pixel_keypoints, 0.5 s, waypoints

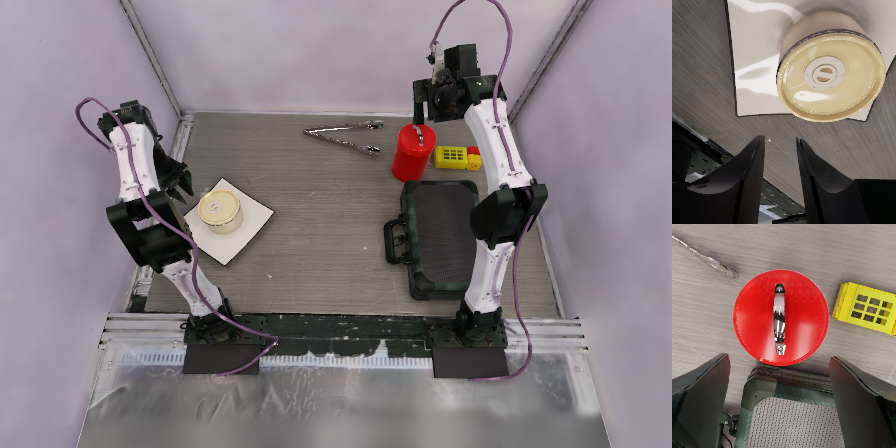R 244 -279 963, -15 -23 96, 98 -17 11, 70. L -383 -73 929, -6 43 90, 50 -77 40, 22. Camera 981, 1 -47 -88

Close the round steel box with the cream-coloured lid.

R613336500576344500610336501 L330414503354444504341466501
